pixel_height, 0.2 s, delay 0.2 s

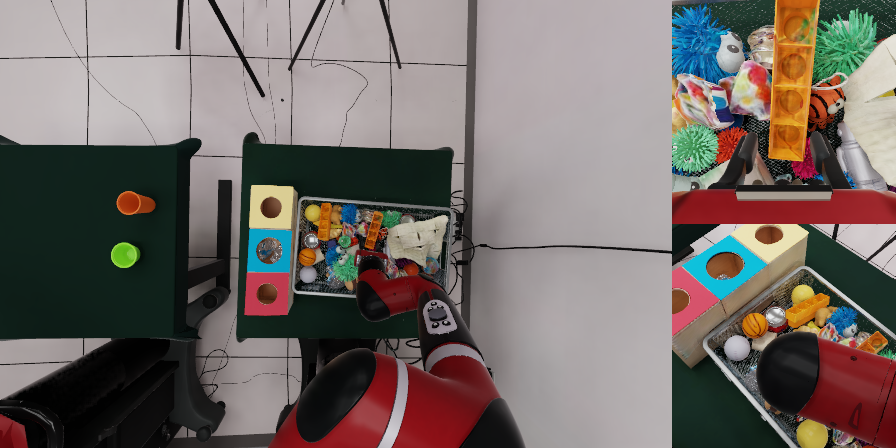R 136 962 -69, 8 87 50, 99 0 -15, 42. Camera 1036, 2 100 0, 100 -2 0

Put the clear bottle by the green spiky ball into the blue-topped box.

R369247091500498500501
